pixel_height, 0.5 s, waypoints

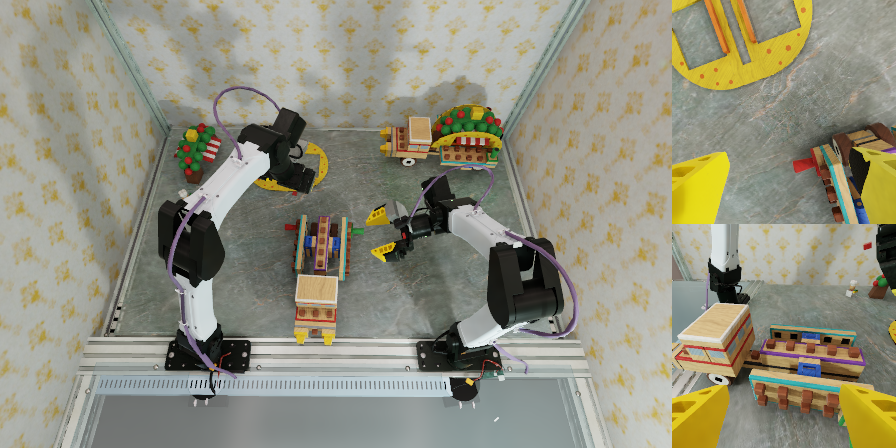R 96 786 410, -96 25 -12, -12 2 99, 74. L -116 783 572, 7 94 32, 95 4 -31, 82. Camera 954, 1 87 49, 100 -1 0

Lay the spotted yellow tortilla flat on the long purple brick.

R373237168500500500499 L285159160517471493501
